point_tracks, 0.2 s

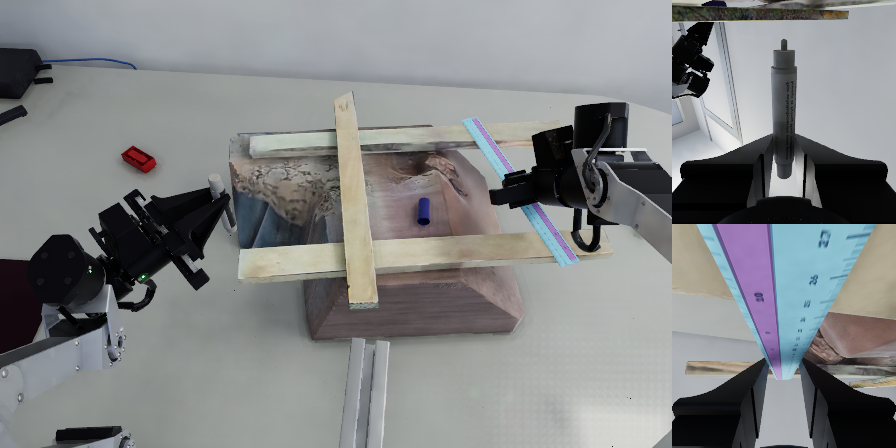R 272 -62 798, -21 -10 97, -96 23 -18, 29. L -147 -33 657, 75 -62 24, -64 -61 47, 16. Camera 777, 0 -62 -79
0: (566.2, 185.1, 0.681)
1: (530.2, 179.4, 0.802)
2: (501.5, 186.4, 0.793)
10: (136.8, 257.9, 0.628)
11: (210.3, 188.9, 0.665)
12: (225.7, 205.6, 0.648)

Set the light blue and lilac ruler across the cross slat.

0: (567.1, 169.5, 0.655)
1: (525.8, 167.6, 0.776)
2: (500.5, 174.3, 0.767)
10: (136.8, 257.9, 0.628)
11: (213.7, 192.5, 0.661)
12: (222.3, 201.9, 0.652)
